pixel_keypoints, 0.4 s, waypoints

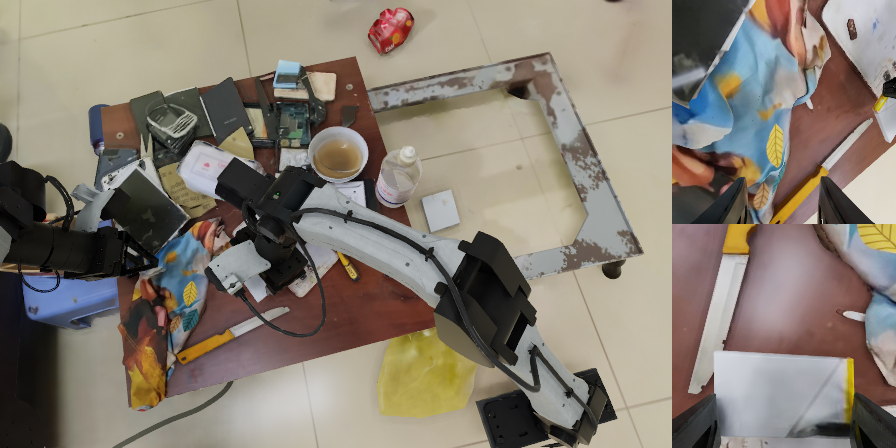R -126 84 712, -36 55 75, -66 -72 22, 63. L -304 61 674, 54 23 81, 84 -15 -51, 35. Camera 768, 1 -32 -95

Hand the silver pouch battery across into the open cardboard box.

R472521479445604468426545470 L282549490379556423366567455
